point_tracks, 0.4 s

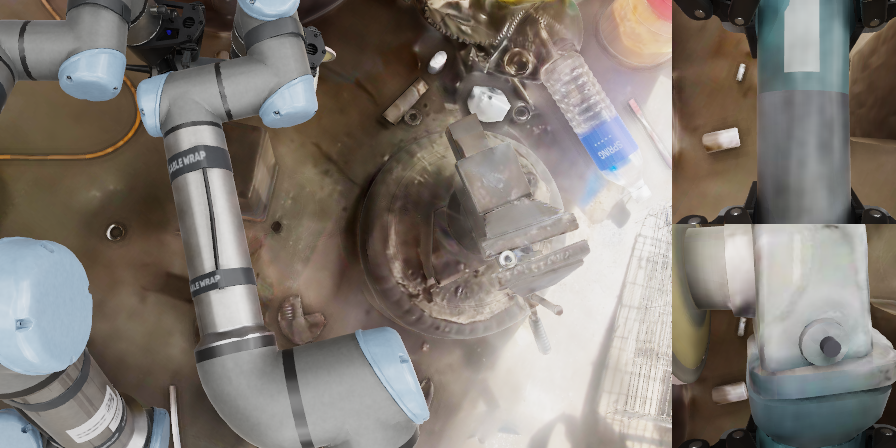R -148 -239 1131, -21 16 96, -10 98 -19, 59. L -256 -251 1131, 18 24 95, -11 97 -23, 56. Camera 1242, 0 -16 -99
0: (255.4, 52.9, 1.016)
1: (251.4, 60.4, 1.139)
2: (245.6, 104.1, 1.124)
10: (153.1, 39.2, 1.017)
11: (180.8, 96.0, 1.123)
12: (188.1, 54.6, 1.140)

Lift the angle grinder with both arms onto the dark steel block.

0: (242.5, 49.0, 0.910)
1: (237.5, 69.2, 1.029)
2: (234.3, 93.1, 1.022)
10: (128.8, 35.7, 0.916)
11: (164.1, 86.2, 1.026)
12: (167.9, 64.7, 1.034)
